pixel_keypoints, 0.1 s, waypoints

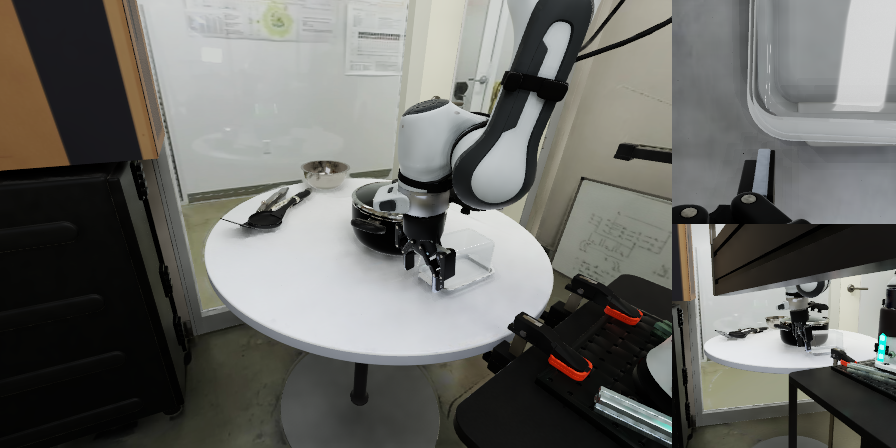R 180 109 673, 13 85 51, 47 40 -78, 80. Camera 423, 2 -90 -44

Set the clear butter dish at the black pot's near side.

R587442417571509430606544419
